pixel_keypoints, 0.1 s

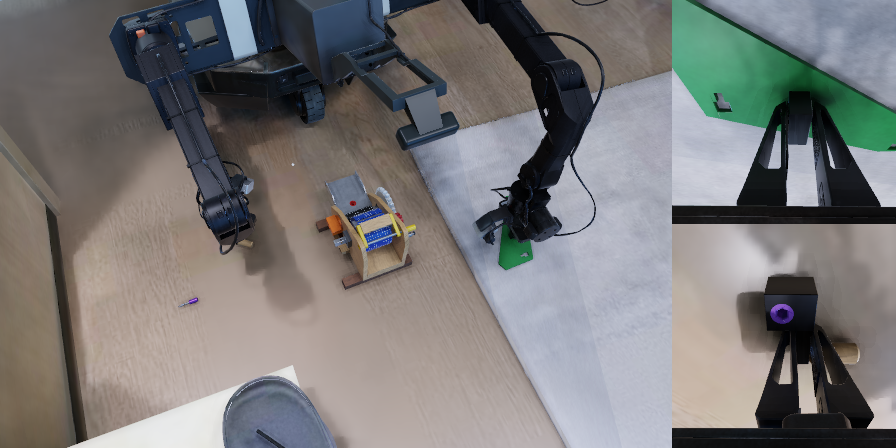R -233 16 1282, 6 41 91, 96 24 -17, 10. L 424 22 1274, 17 46 87, -29 -82 49, 14. Camera 1129, 0 -52 -86

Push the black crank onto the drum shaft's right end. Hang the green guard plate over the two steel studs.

R391478500400509499407511501 L687467478677500477681511483
